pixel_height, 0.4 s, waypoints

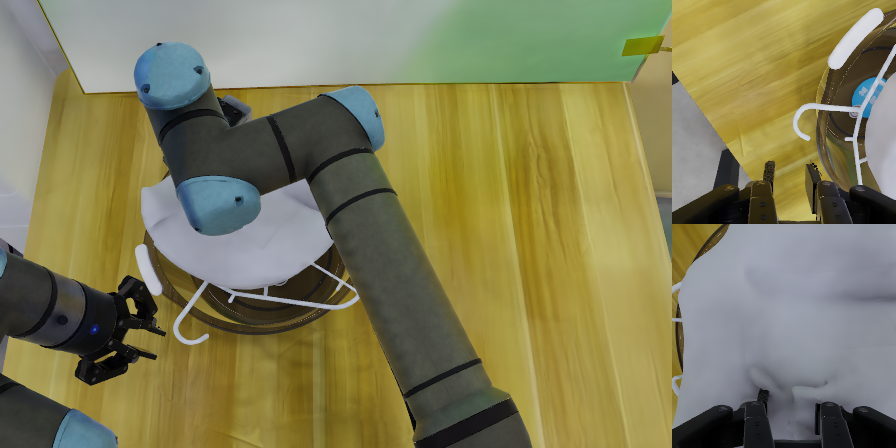R -164 842 383, 0 100 -1, 84 0 -54, 34. L -235 823 174, 34 94 2, 40 -16 90, 28. Camera 1101, 1 92 38, 100 -1 0

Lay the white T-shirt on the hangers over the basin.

R219208245500500500526 L150341278500500500501
